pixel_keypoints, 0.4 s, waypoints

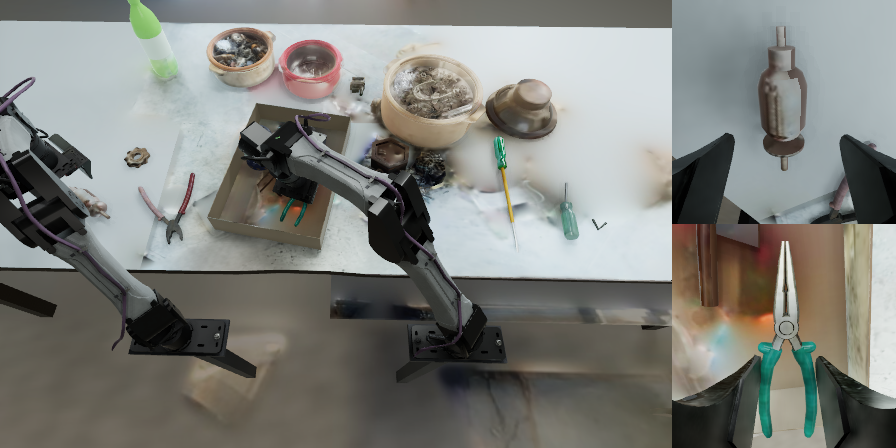R -85 -69 888, 15 6 99, 93 32 -16, 43. L -654 -94 905, -27 28 92, 58 -71 38, 83. Camera 845, 0 -46 -89

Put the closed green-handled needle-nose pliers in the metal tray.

R452446497463451493471455501 L218416503258424504219469501
